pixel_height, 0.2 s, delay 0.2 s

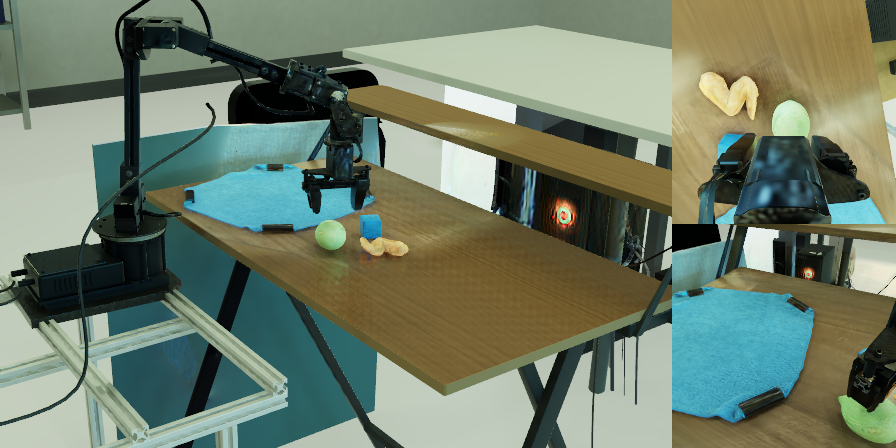R 1 459 1290, -2 100 0, -97 -2 -26, 51. Camera 528, 0 35 93, 100 0 0

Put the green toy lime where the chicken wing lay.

R331210063500504500501
